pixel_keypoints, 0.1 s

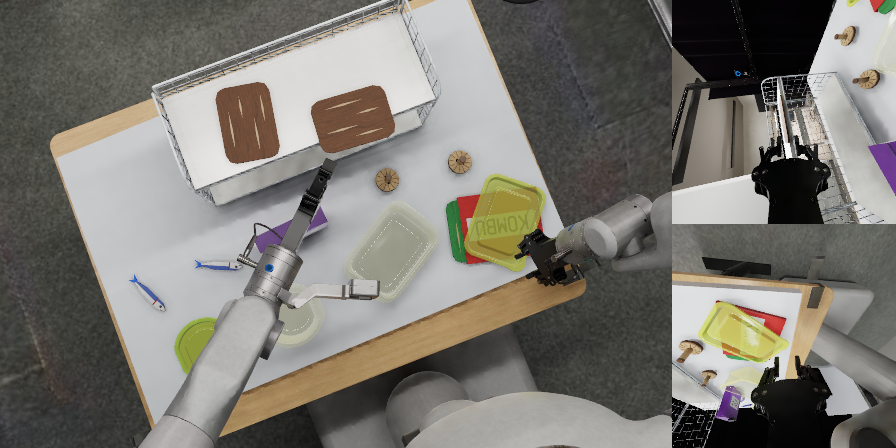R 316 65 1303, -25 23 94, 47 88 -9, 29. L -14 -77 1178, 43 -88 23, -9 21 97, 23. Camera 1378, 0 -8 -100

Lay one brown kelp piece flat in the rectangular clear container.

R730536500683537500700580500 L453526504489424500489414503
